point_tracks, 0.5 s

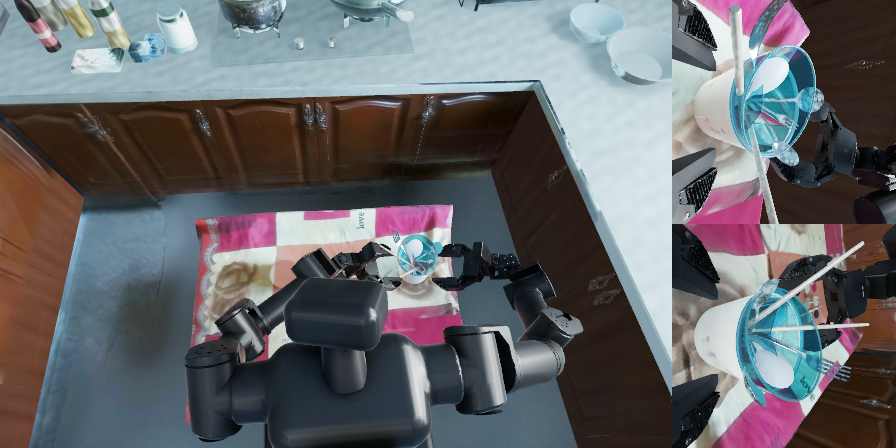R 316 142 1350, -83 6 55, 23 -87 44, 80. L 208 140 1344, 85 5 52, 23 86 -46, 80. Camera 1336, -2 -47 -88
0: (468.7, 267.1, 1.283)
1: (429.9, 281.1, 1.327)
2: (433.8, 253.5, 1.372)
10: (369.8, 266.7, 1.282)
11: (404.0, 280.8, 1.321)
12: (394.8, 253.1, 1.368)

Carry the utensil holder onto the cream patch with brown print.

0: (490.8, 263.9, 1.231)
1: (449.6, 279.0, 1.275)
2: (453.1, 249.6, 1.320)
10: (354.4, 263.2, 1.233)
11: (390.5, 278.5, 1.272)
12: (381.4, 249.2, 1.320)
